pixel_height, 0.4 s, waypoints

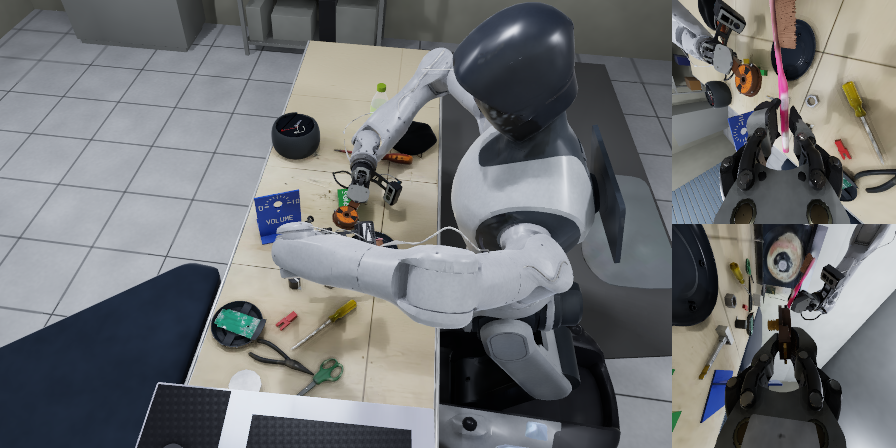R 62 978 913, -14 -7 -99, 19 -98 4, 15. L 10 938 724, 32 73 60, 14 59 -80, 11. Camera 1122, 1 76 65, 100 -1 0

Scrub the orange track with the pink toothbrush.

R356203144500500500485 L329228212527507505489
